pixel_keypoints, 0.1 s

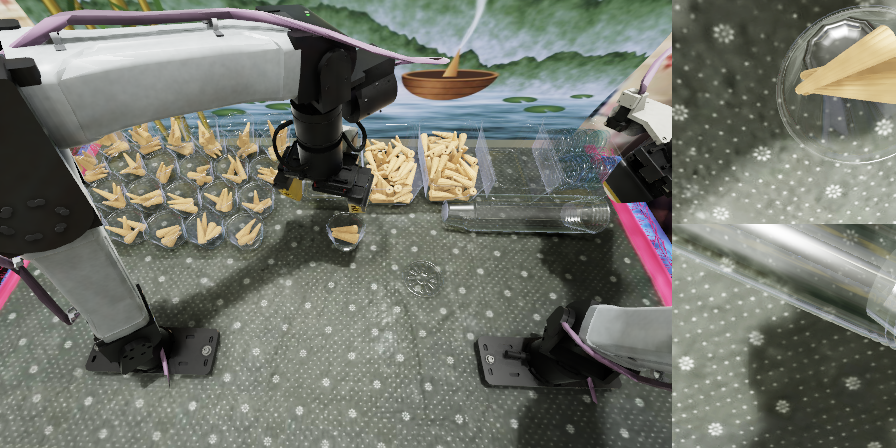R 409 -50 448, -7 34 94, 92 -34 19, 19. L -17 -39 503, 3 52 85, 96 22 -16, 85. Camera 552, -2 -52 -85

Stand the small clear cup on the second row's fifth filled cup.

R880372490778450494800435497 L497392523529480520470462515
